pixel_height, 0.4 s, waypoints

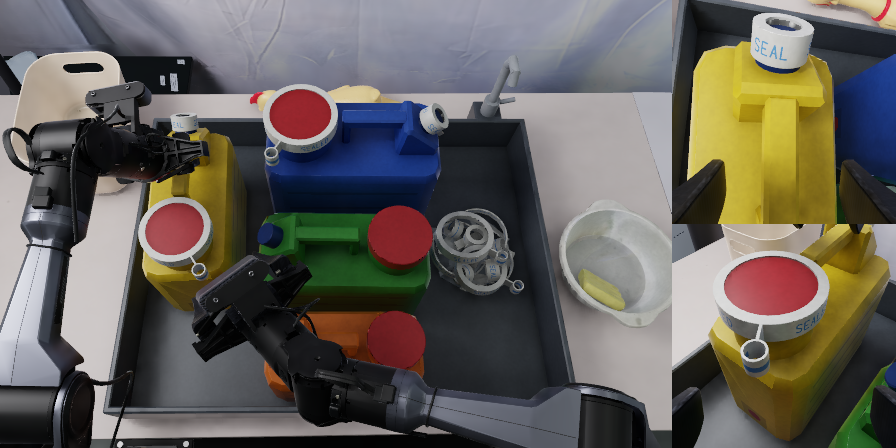R -131 656 221, -55 53 65, 76 0 65, 90. L -231 646 403, 16 87 47, 98 -20 6, 61. Camera 920, 1 91 42, 100 -1 0

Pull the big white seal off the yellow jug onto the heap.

R217290266502496502501 L171161274500500500501
